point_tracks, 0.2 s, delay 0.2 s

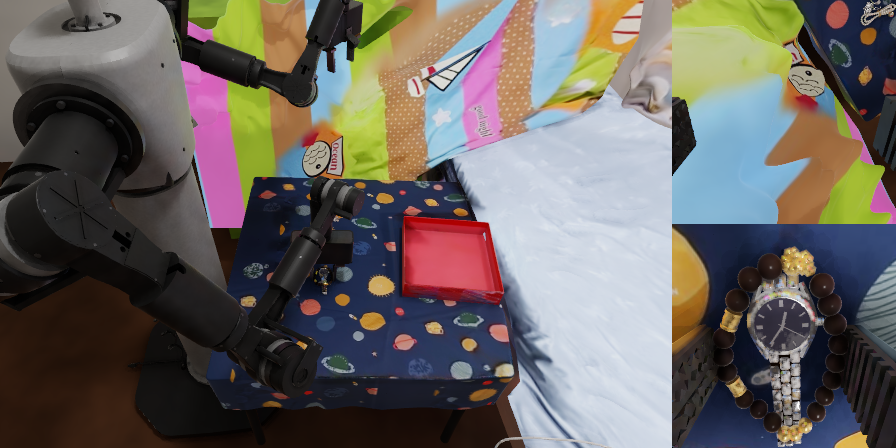R -33 130 1085, 0 72 69, 100 0 0, 50. L 14 -456 1190, 0 70 71, -61 56 -55, 80. Camera 866, 0 -71 -70
0: (322.2, 242.6, 1.002)
1: (309.4, 274.8, 1.085)
2: (336.9, 274.8, 1.085)
10: (341.2, 16.9, 1.104)
11: (329.8, 68.1, 1.162)
12: (351.4, 55.6, 1.217)

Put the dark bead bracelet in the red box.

0: (326.9, 230.0, 0.965)
1: (325.3, 262.9, 1.052)
2: (336.9, 262.1, 1.051)
10: (341.2, 16.9, 1.104)
11: (329.8, 68.2, 1.162)
12: (351.3, 55.7, 1.218)
